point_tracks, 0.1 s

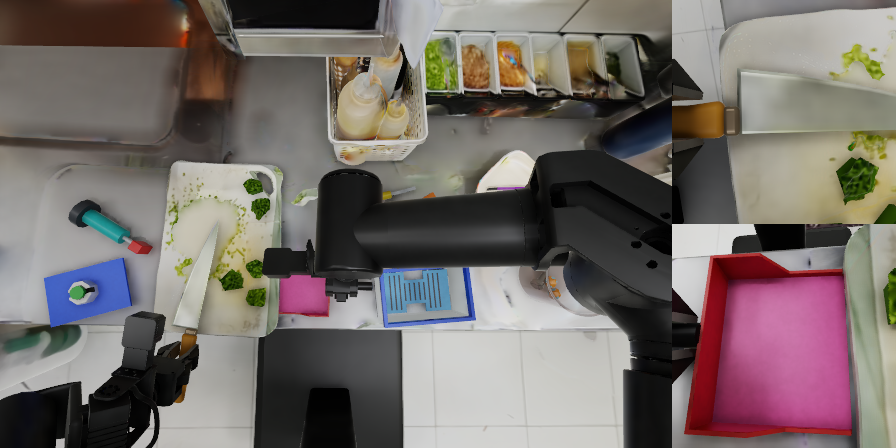R 11 123 663, 1 39 92, 3 -92 39, 18. L -293 248 637, 2 -7 100, 99 16 -1, 29. Camera 707, 1 -14 -99
0: (342.0, 269.4, 0.553)
1: (341.2, 294.6, 0.656)
2: (341.7, 275.7, 0.671)
10: (147.4, 387.4, 0.517)
11: (196.6, 354.1, 0.637)
12: (171.8, 350.1, 0.637)

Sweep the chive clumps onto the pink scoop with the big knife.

0: (342.0, 269.4, 0.553)
1: (341.4, 290.0, 0.659)
2: (341.6, 280.1, 0.667)
10: (147.3, 390.7, 0.517)
11: (194.3, 356.5, 0.636)
12: (174.4, 352.9, 0.637)
